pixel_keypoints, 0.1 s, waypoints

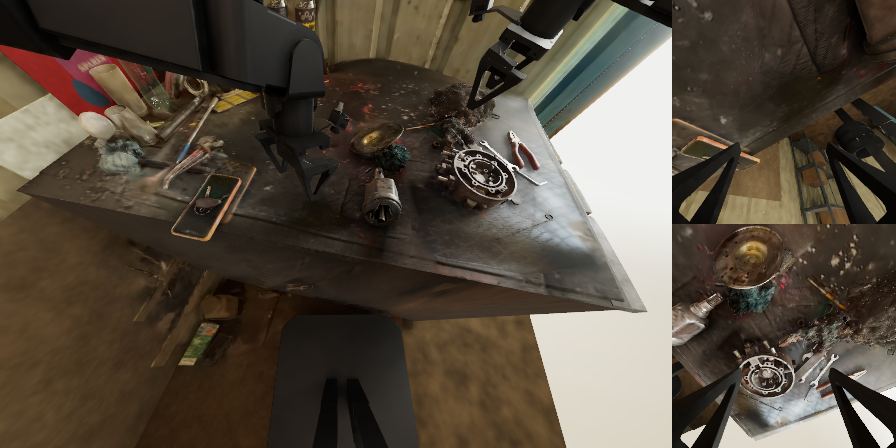R 284 -253 359, -14 39 91, 65 -65 38, 99. L -72 -81 345, -11 67 73, 65 60 -46, 99. Base. Camera 352, 0 -50 -86

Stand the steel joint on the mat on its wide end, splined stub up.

R725164496637322497658286498 L509301476530441487472405450 B500500500
